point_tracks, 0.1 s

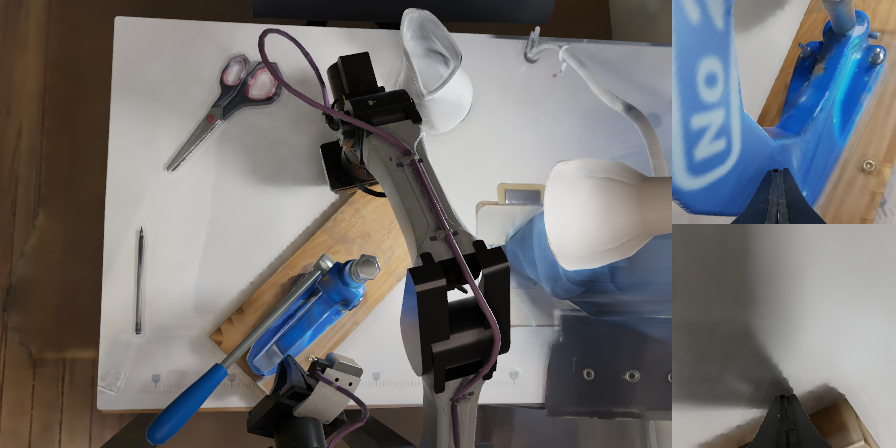R 30 -70 1023, -6 19 98, 97 -23 10, 0. L -62 176 881, -19 -66 72, 77 36 53, 0. Camera 1004, 14 -14 -98
0: (364.5, 152.0, 0.906)
1: (349.9, 177.4, 1.022)
2: (363.1, 174.3, 1.024)
10: (301.3, 451.4, 0.794)
11: (293.1, 367.2, 0.886)
12: (280.2, 363.1, 0.875)

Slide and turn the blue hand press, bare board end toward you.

0: (372.0, 164.0, 0.907)
1: (362.7, 194.1, 1.022)
2: (376.0, 190.8, 1.023)
10: (283.7, 442.6, 0.799)
11: (270.9, 355.7, 0.883)
12: (258.2, 352.5, 0.871)
